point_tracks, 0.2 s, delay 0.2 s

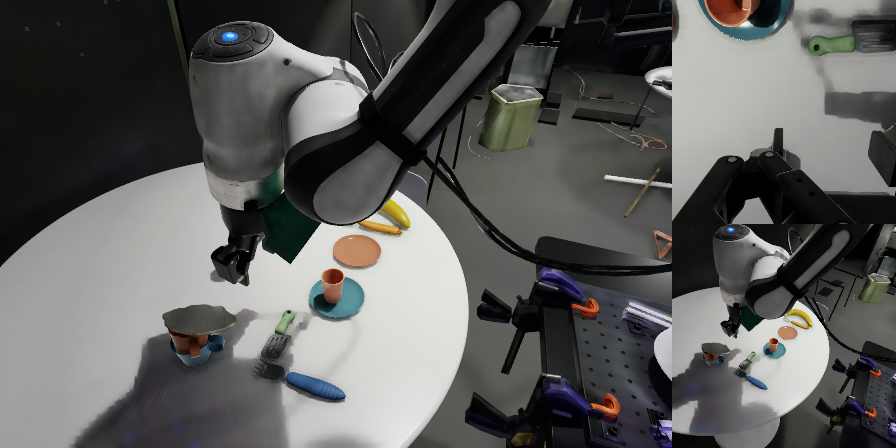R -121 61 596, -10 64 76, -47 64 -60, 66. Camera 533, 0 -80 -60
0: (251.1, 211.8, 0.505)
1: (272.6, 245.0, 0.622)
2: (239.0, 284.8, 0.571)

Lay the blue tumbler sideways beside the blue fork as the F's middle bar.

0: (252.9, 197.0, 0.583)
1: (254.2, 224.8, 0.701)
2: (218.3, 251.6, 0.646)
